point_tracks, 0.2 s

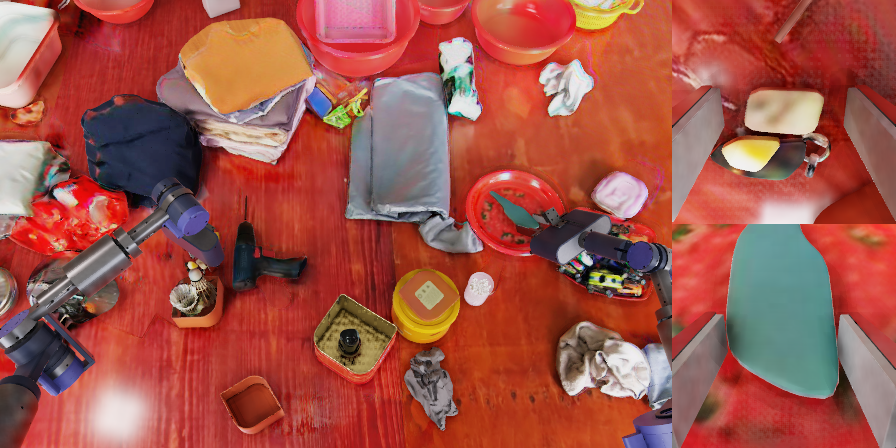R 460 -1 1420, -42 -20 89, 82 -50 27, 47. L -312 84 1392, 2 47 88, 82 50 -28, 51. Camera 1284, -1 -47 -88
0: (567.8, 234.9, 1.313)
1: (519.1, 230.9, 1.411)
2: (539.6, 216.8, 1.429)
10: (190.6, 236.8, 1.286)
11: (214.1, 267.9, 1.382)
12: (191.0, 252.0, 1.402)

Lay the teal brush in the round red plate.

0: (567.3, 235.0, 1.314)
1: (516.4, 233.0, 1.410)
2: (541.9, 215.3, 1.431)
10: (190.8, 236.5, 1.287)
11: (213.2, 267.2, 1.383)
12: (191.6, 252.5, 1.402)
